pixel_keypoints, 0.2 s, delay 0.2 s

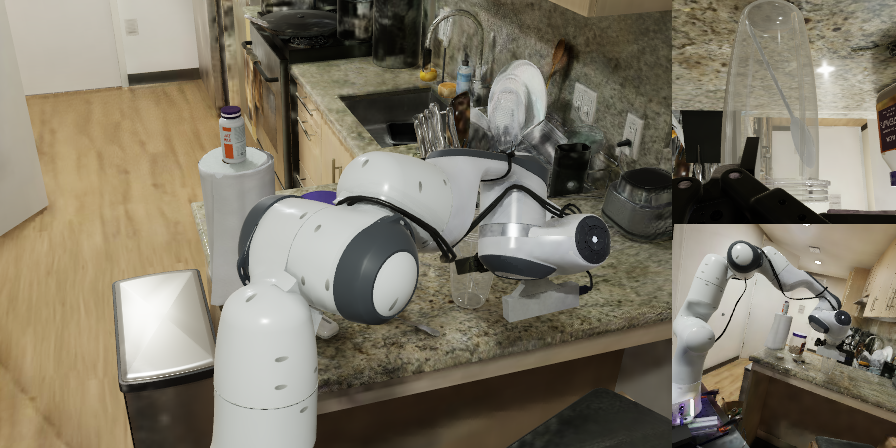R 266 71 1384, -28 15 95, -94 16 -31, 89. Camera 912, 0 -87 -50

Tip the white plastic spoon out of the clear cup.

R689563518678558517628576516
